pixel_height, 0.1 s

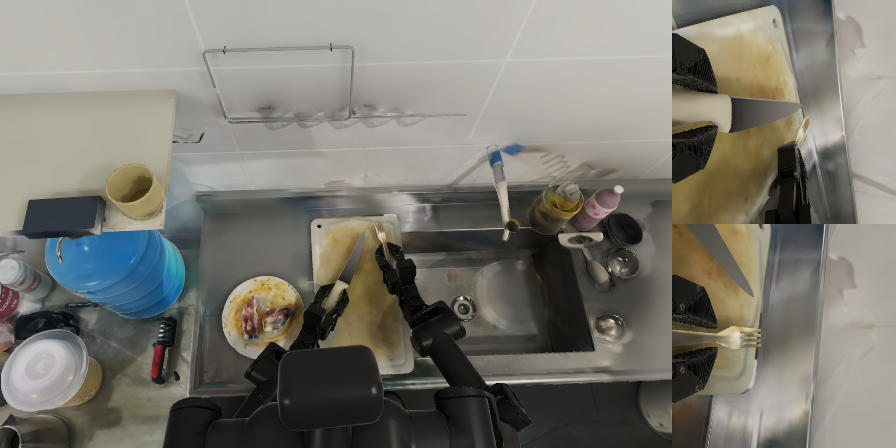R 151 1354 502, -23 41 88, 97 1 25, 19. L 6 1350 366, 41 42 81, 89 -1 -45, 32. Camera 1513, 0 92 39, 100 0 0

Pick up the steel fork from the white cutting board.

R388247149501502499481 L340290152500500500468
